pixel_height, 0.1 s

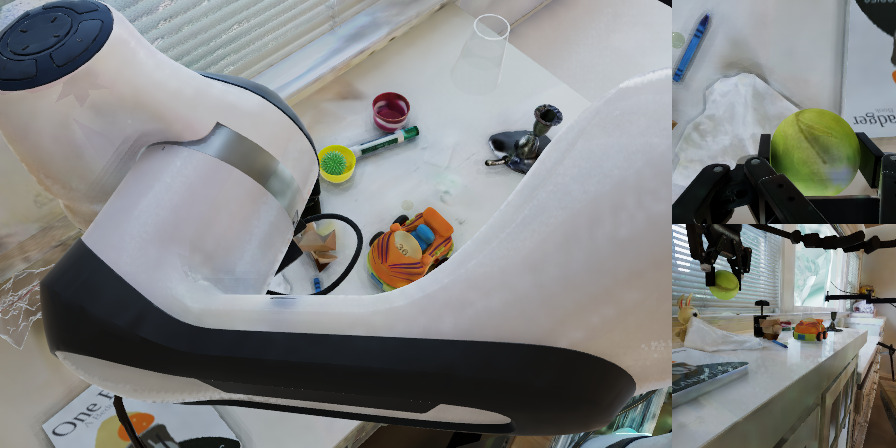R -153 521 182, -2 100 -3, -74 -3 -67, 61. Camera 666, 0 89 46, 100 0 0

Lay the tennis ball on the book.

R147356108503504498460
